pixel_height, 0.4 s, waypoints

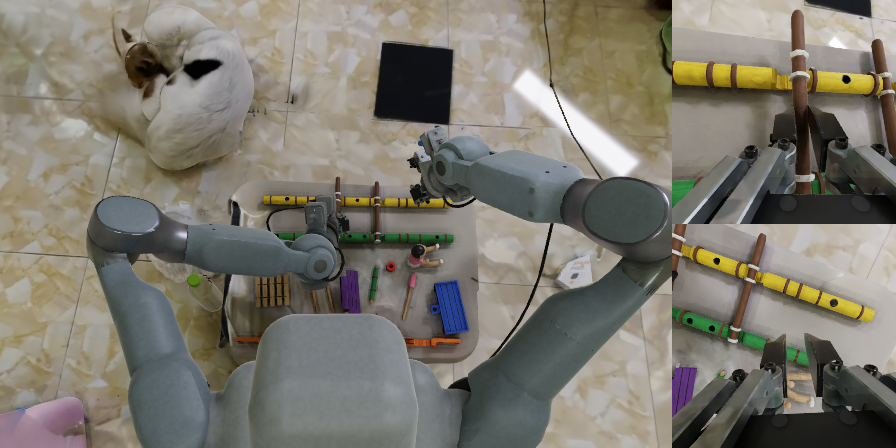R 193 1144 491, -11 98 17, 93 4 35, 16. L 6 1244 502, 16 76 63, 98 -19 -3, 11. Camera 1285, 0 94 35, 100 0 0

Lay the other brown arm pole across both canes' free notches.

R419200141500500500499 L337214028500499501489
